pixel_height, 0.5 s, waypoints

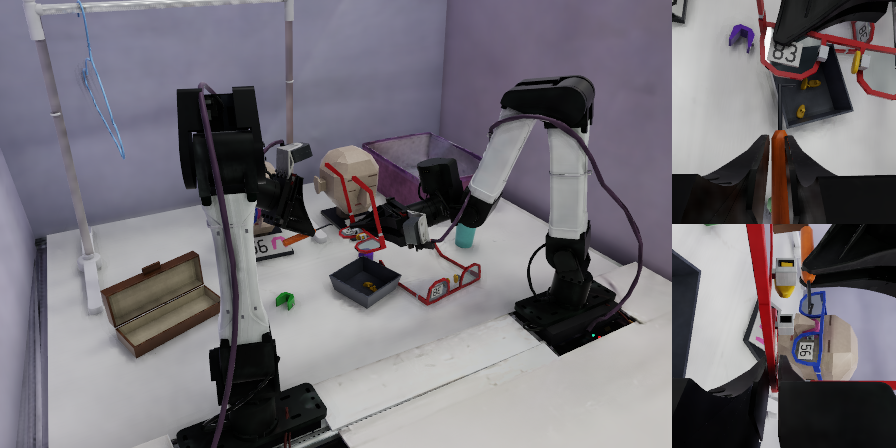R 48 500 867, -93 19 -31, -24 -96 15, 4. L -50 474 833, 83 46 31, 48 -31 -82, 12. Camera 610, 0 49 87, 100 -1 0

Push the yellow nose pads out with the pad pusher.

R364236094492515487496 L315226146446482480488
